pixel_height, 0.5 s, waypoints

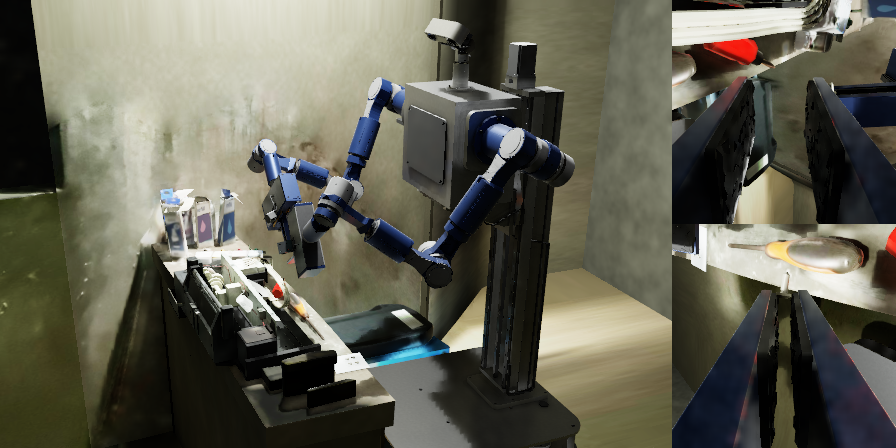R -112 709 1779, 25 67 -70, -37 73 57, 4. L -106 696 1682, -28 59 76, -20 -81 56, 20. Camera 841, 0 34 94, 100 0 0

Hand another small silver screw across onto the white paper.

R300251133492510482496 L291255137503500501501
